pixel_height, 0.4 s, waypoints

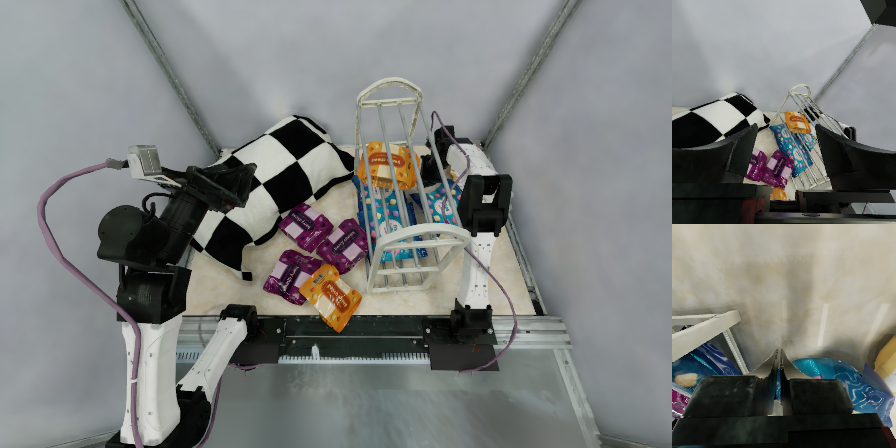R 290 831 636, -18 93 33, 97 22 -9, 4. L -209 378 341, 36 -18 92, 81 -44 -40, 90. Camera 856, -3 87 49, 100 4 0

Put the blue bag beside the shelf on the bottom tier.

R422193016489498504499 L233168479
